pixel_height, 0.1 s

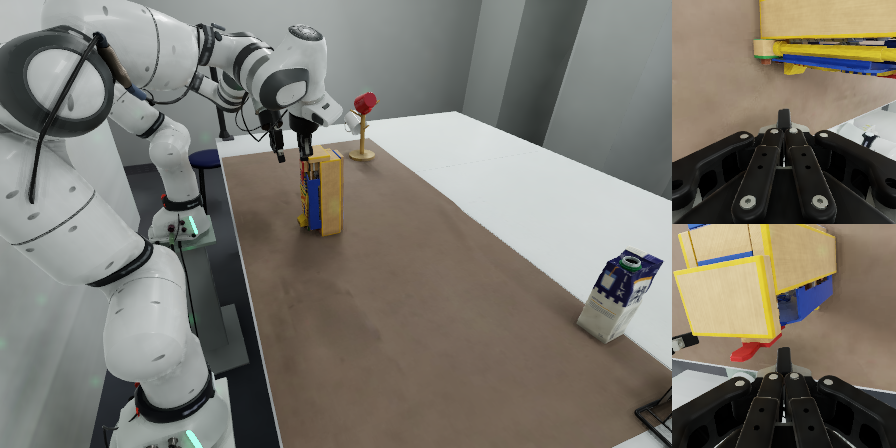R -89 365 933, -8 91 42, 19 42 -89, 0. L -182 448 1130, 27 77 -58, 27 -64 -72, 0. Camera 647, 0 53 85, 100 0 0

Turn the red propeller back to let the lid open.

R304157281499501501500 L281159199500501499499
